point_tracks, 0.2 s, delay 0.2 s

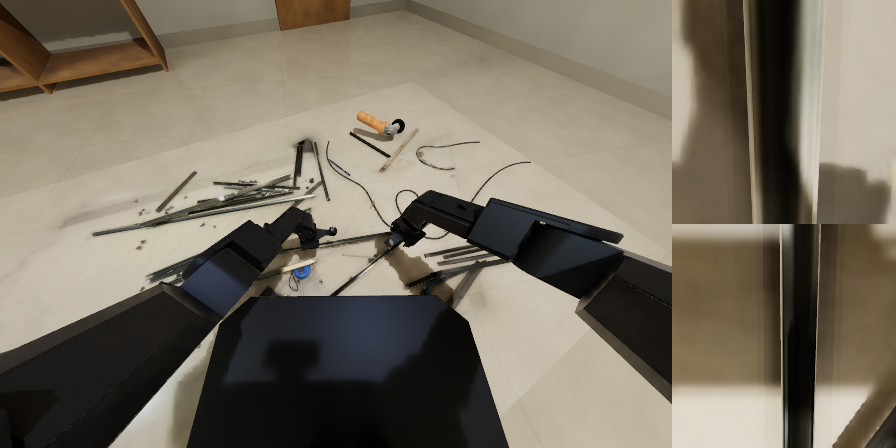R 244 60 709, 0 50 87, -60 -69 40, 44. L -98 88 769, 3 51 86, 17 85 -50, 15. Base. Camera 751, 1 -50 -87
0: (411.9, 224.0, 0.605)
1: (407.0, 246.2, 0.696)
2: (394.5, 233.9, 0.721)
10: (307.1, 231.7, 0.665)
11: (312.4, 249.3, 0.760)
12: (311.5, 241.7, 0.778)
base: (0.000, 0.000, 0.000)

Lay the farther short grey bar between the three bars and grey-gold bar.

0: (411.9, 224.0, 0.605)
1: (407.0, 246.2, 0.696)
2: (394.5, 233.8, 0.721)
10: (291.4, 229.6, 0.628)
11: (299.3, 246.1, 0.728)
12: (298.7, 241.4, 0.738)
base: (0.000, 0.000, -0.002)
